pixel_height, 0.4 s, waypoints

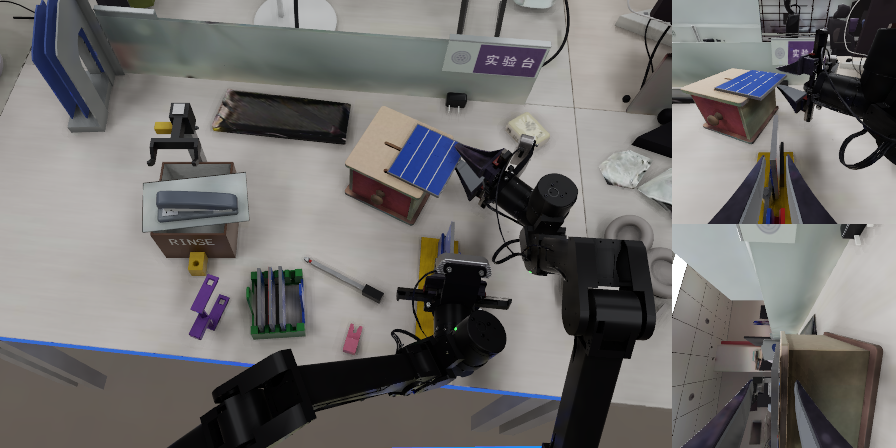R 213 841 552, -70 1 71, 0 100 -2, 40. L 184 845 354, 12 21 97, 99 -1 -12, 20. Camera 953, -1 90 44, 100 1 0

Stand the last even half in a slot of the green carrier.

R459156112500500500501 L451251104500501502480
